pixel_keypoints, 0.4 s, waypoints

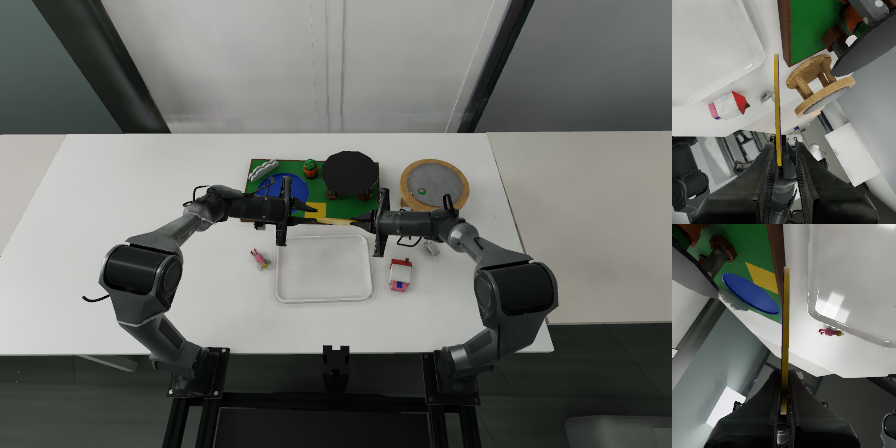R 51 -5 871, -82 -3 58, -10 99 -9, 4. L -63 -22 864, 86 11 50, 9 -99 7, 17. Camera 907, 0 -52 -86

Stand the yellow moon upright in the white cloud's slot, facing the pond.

R564495491520488493520497495 L421478491469475493467502494
